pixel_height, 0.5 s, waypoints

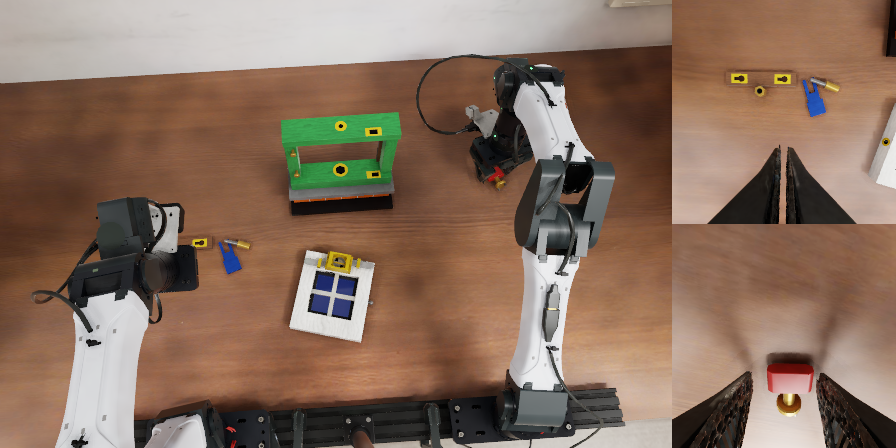R 317 890 457, 4 99 -13, 93 1 37, 51. L -261 767 223, -2 94 35, 100 0 7, 4. Camera 909, 0 93 36, 100 1 0

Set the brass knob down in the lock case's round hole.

R494173014501501499501 L179266142500500500499
